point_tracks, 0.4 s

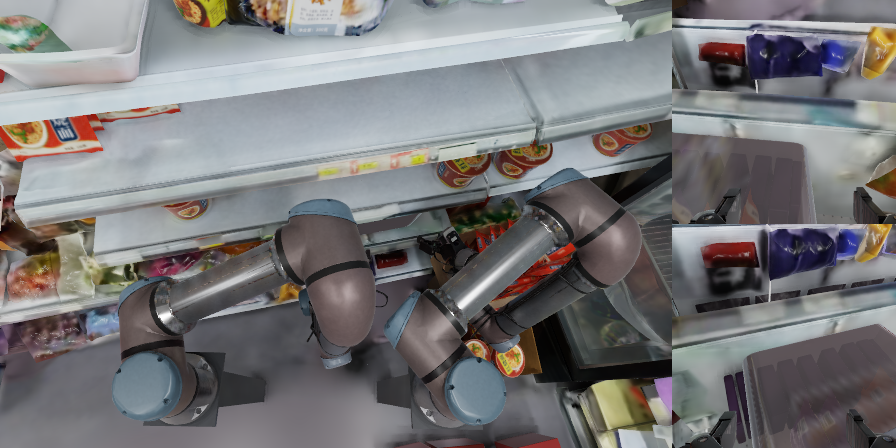R 320 45 1309, -44 -36 82, -89 9 -44, 87. L 34 98 1280, -7 -28 96, -98 21 -1, 88. Camera 1934, 2 -41 -91
0: (451.9, 251.5, 1.210)
1: (440.0, 235.4, 1.332)
2: (415.7, 238.5, 1.286)
10: (349.8, 266.4, 1.165)
11: (330.6, 256.1, 1.280)
12: (361.6, 249.4, 1.281)

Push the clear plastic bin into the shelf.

done
